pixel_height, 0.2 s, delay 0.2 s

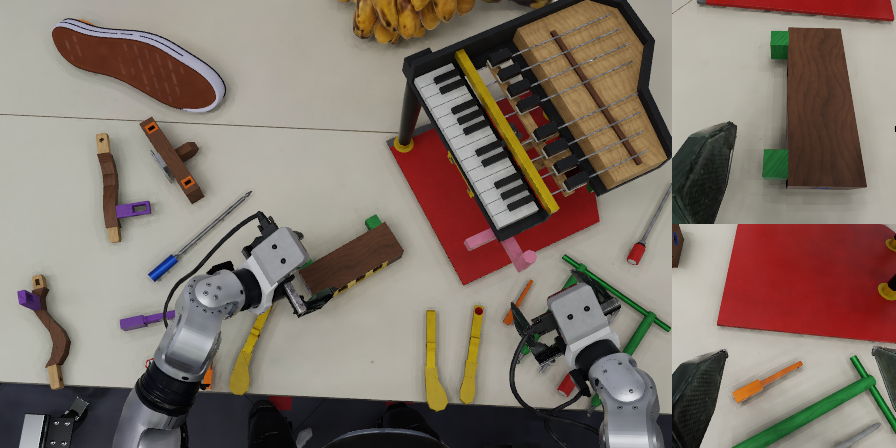R 267 838 180, -27 56 78, 88 -18 44, 82. L -27 857 224, 72 56 42, 52 -4 -85, 82. Camera 933, 0 95 31, 100 0 0

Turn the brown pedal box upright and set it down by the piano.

R546293097500500500500 L325268068498502510500
